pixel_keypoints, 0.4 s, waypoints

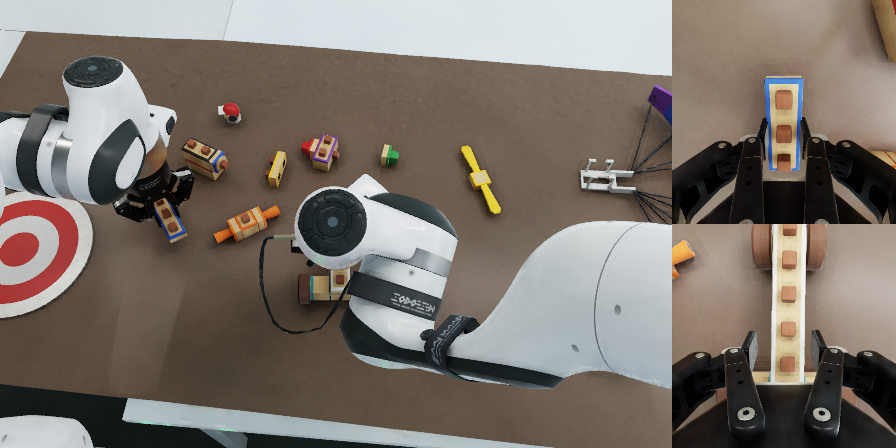R 4 38 872, 1 11 99, 100 -1 0, 49. L -300 -15 944, -1 50 87, 86 -44 27, 31. Camera 859, -1 -49 -87

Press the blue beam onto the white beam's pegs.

R601452447565498446611487450 L397401403416465409404469421
